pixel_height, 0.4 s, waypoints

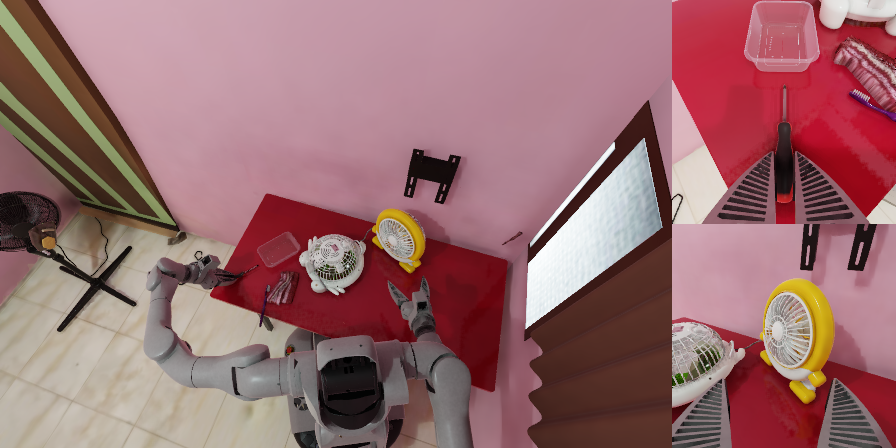R 229 1235 558, -10 40 91, 99 -3 12, 119. L -484 1384 651, 45 84 31, 57 0 -82, 20. Camera 1410, -2 83 55, 100 3 0

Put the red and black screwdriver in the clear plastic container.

L238265085503500496480
